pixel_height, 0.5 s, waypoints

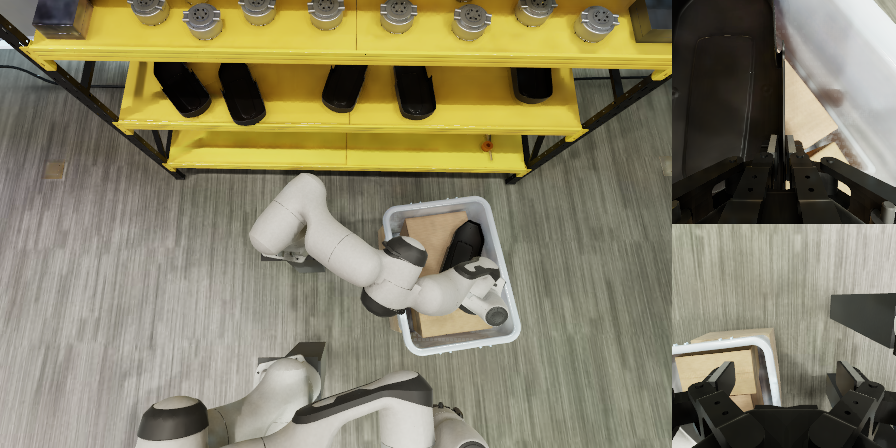R 217 937 -252, 0 100 -2, -100 0 -2, 85. L 554 1384 97, 18 90 40, 90 1 -43, 6. Camera 1648, 0 97 23, 100 0 0

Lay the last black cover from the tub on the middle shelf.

L486279376497500500494
